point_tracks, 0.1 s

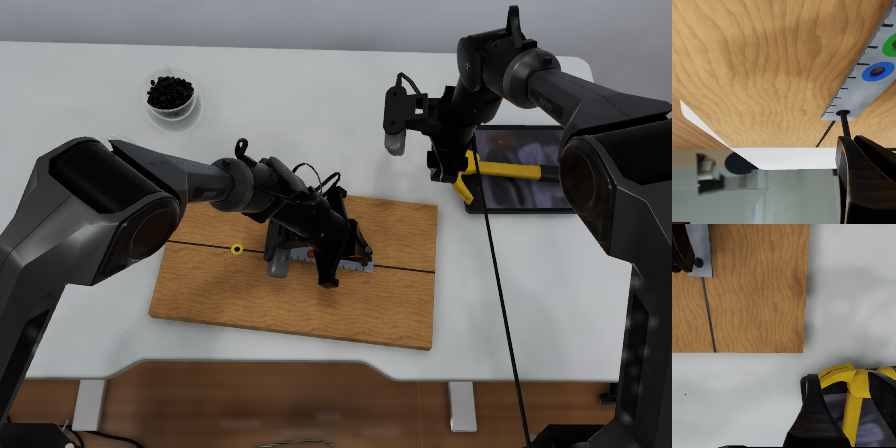R 151 -93 849, -4 42 91, 10 -90 43, 44. L 38 44 847, 60 39 69, 9 -90 43, 3. Camera 844, 4 -42 -91
0: (457.7, 111.0, 0.740)
1: (438.5, 179.3, 0.835)
2: (439.7, 141.8, 0.863)
10: (309.5, 221.8, 0.763)
11: (362.3, 247.1, 0.852)
12: (361.3, 261.8, 0.841)

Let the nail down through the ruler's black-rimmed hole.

0: (457.7, 111.2, 0.740)
1: (438.5, 179.8, 0.835)
2: (439.8, 141.7, 0.863)
10: (309.5, 222.2, 0.764)
11: (362.8, 239.2, 0.858)
12: (360.5, 270.8, 0.837)
